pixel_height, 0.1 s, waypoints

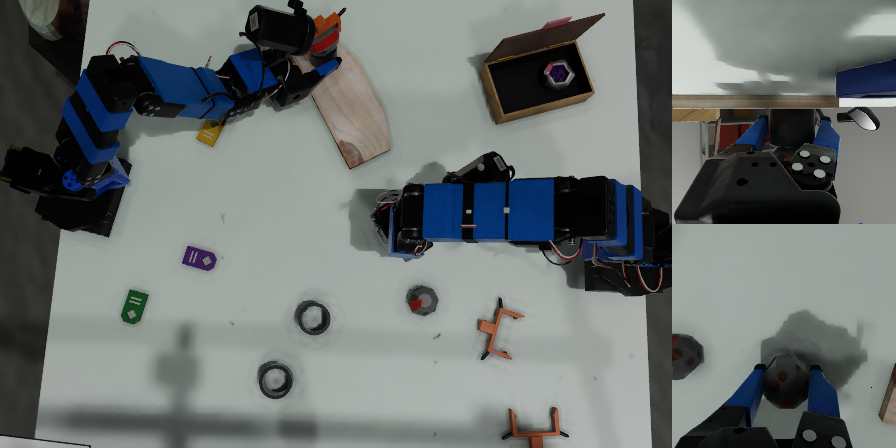R 71 687 103, -1 100 -1, -51 0 86, 35. L -15 693 338, 78 40 48, -52 0 85, 46. Camera 722, 0 99 16, 100 0 0

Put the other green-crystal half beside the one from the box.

R392231034500500499511 L323054029500499500501
